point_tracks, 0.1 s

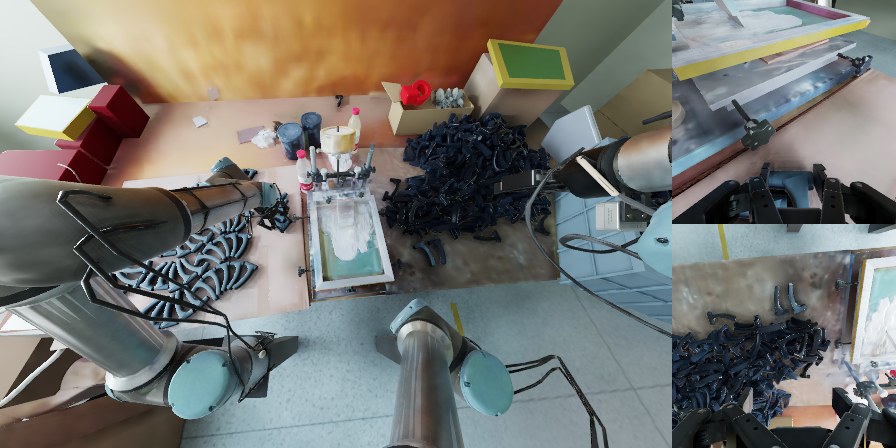R 393 -76 425, -2 1 100, -100 0 -2, 88. L -208 8 803, 57 66 49, -52 75 -41, 51. Camera 747, 1 -46 -89
0: (588.2, 174.7, 0.305)
1: (539.8, 189.1, 0.426)
2: (491.6, 188.9, 0.423)
10: (263.9, 205.4, 0.744)
11: (280.2, 232.6, 0.789)
12: (291.0, 219.6, 0.818)

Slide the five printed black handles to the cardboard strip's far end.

10: (263.5, 201.0, 0.754)
11: (280.5, 227.0, 0.800)
12: (289.6, 216.2, 0.825)
